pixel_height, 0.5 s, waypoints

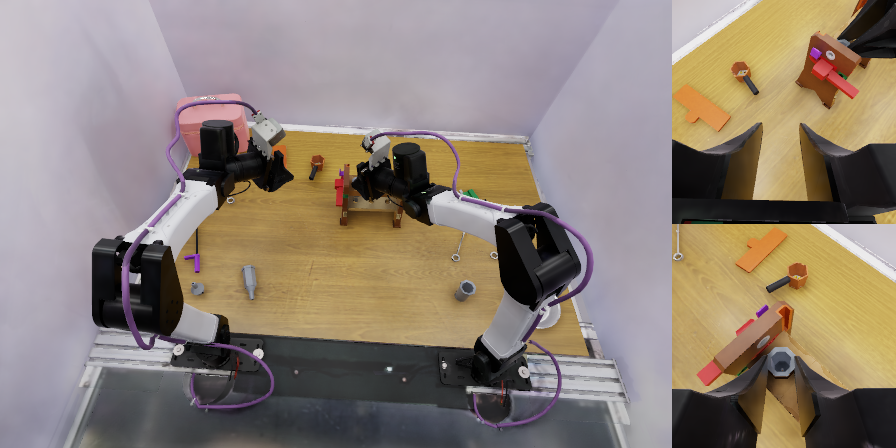R 71 700 589, -63 38 68, 73 0 68, 28. L -113 640 567, 71 38 59, 64 0 -77, 38. Camera 843, 1 84 54, 100 -2 0

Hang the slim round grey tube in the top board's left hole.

R359180142500500500512 L285170203500500500499
